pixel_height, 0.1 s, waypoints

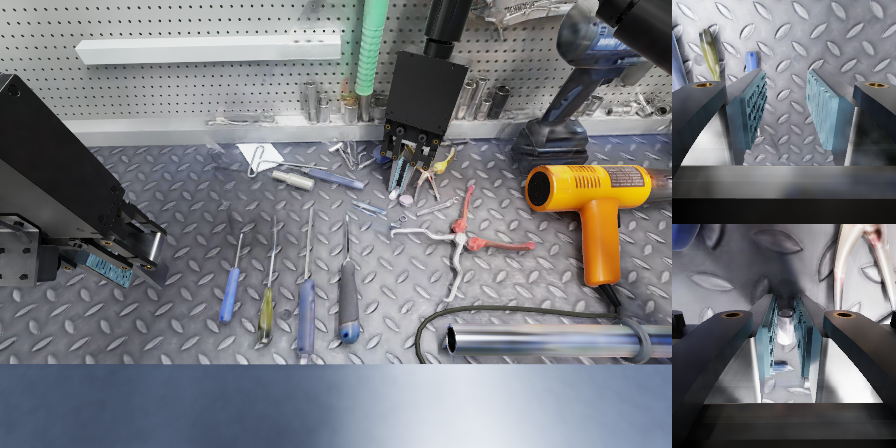R 107 416 378, -11 97 -21, 89 0 -46, 12. L -200 288 143, -1 100 8, -100 -1 0, 28. Base. Head 0 55. Camera 434, -1 82 57, 100 1 0

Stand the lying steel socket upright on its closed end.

R402169052500500500488 L137273147500501500502 B500500500 E500498
